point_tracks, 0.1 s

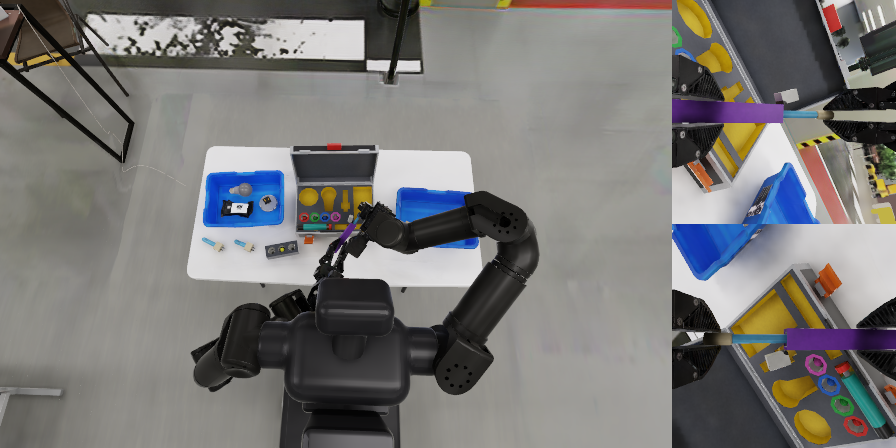R 105 -55 1157, -5 -23 97, -85 -51 -16, 12. L 19 70 1213, 36 -77 53, 84 51 17, 21. Camera 1330, 0 -32 -95
0: (371.7, 215.1, 1.040)
1: (370.2, 210.4, 1.160)
2: (362.6, 205.7, 1.155)
10: (328.9, 271.3, 1.149)
11: (345.9, 246.1, 1.217)
12: (336.4, 240.5, 1.210)

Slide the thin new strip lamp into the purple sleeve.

0: (370.5, 216.9, 1.043)
1: (367.7, 211.3, 1.161)
2: (362.9, 208.3, 1.158)
10: (328.8, 271.3, 1.149)
11: (344.4, 245.2, 1.216)
12: (337.9, 241.4, 1.211)
